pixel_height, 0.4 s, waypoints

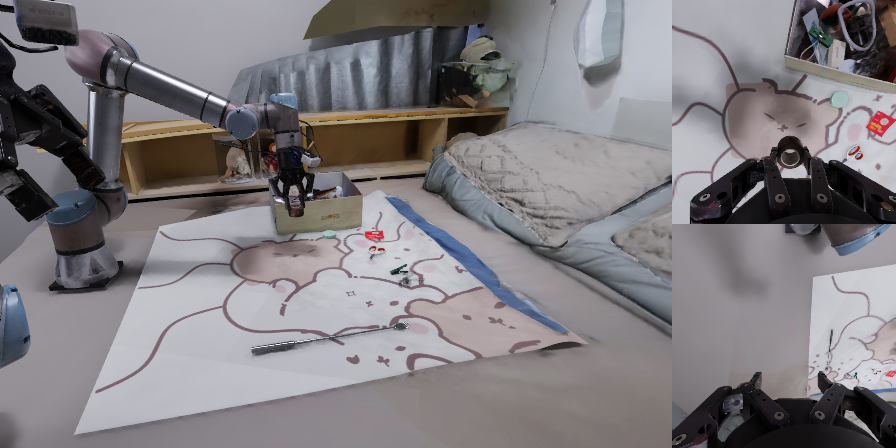R -238 102 332, 48 88 7, -13 0 99, 88. L -124 358 1088, 9 98 -17, 89 0 46, 43. Camera 522, 0 36 93, 100 0 0

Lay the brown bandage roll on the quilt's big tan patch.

L296233082500500501460
